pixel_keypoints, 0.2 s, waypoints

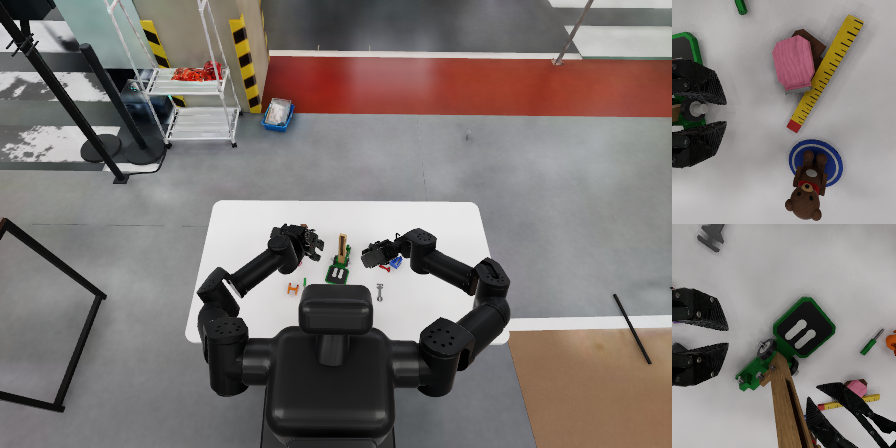R 117 143 1490, -42 29 86, -42 -90 10, 16. L -61 118 1519, 32 34 88, 27 -93 26, 21. Camera 1384, 1 -54 -84

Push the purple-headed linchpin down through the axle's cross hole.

R541540493531555497527548497 L474530500486534501484553499
